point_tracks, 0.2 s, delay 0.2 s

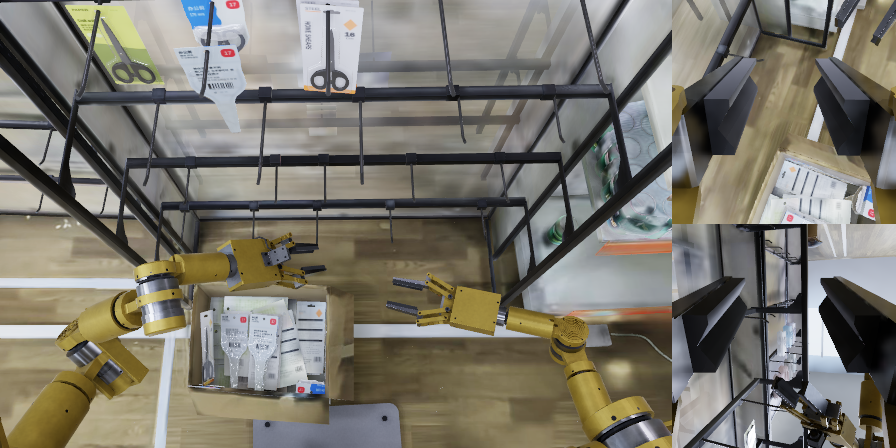R 131 155 1314, -94 -17 29, -27 90 -35, 43. L -43 71 1197, 63 -1 78, 32 91 -25, 34. Camera 1909, -1 -35 -94
0: (448.5, 305.0, 1.279)
1: (398.2, 280.4, 1.325)
2: (391.5, 307.0, 1.303)
10: (272.5, 262.5, 1.104)
11: (318.9, 271.7, 1.190)
12: (310.5, 246.8, 1.204)

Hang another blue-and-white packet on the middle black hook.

0: (448.5, 305.0, 1.279)
1: (398.3, 280.1, 1.325)
2: (391.4, 307.3, 1.303)
10: (232.8, 302.0, 1.268)
11: (267.8, 315.0, 1.364)
12: (263.8, 292.3, 1.379)
